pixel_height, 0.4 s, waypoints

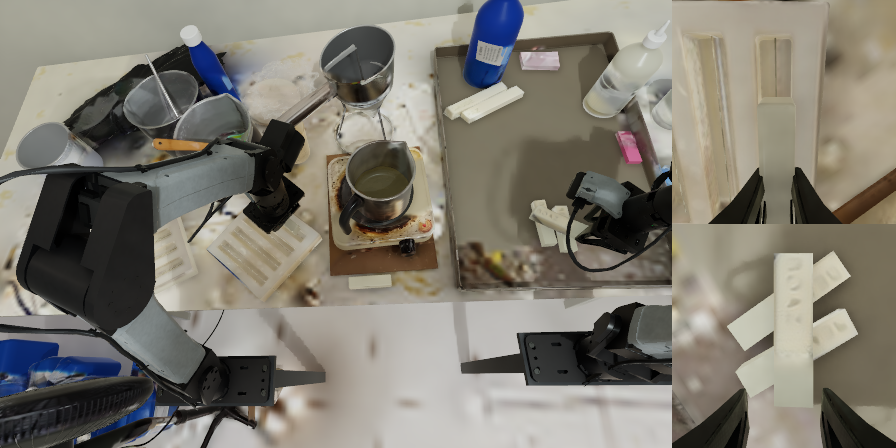R 365 665 244, -30 94 15, 53 3 85, 44. L -205 665 301, -13 99 11, 65 0 76, 17. Camera 727, -13 92 38, 99 14 0

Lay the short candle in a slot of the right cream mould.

R589225062503500499501 L282219055500500500486
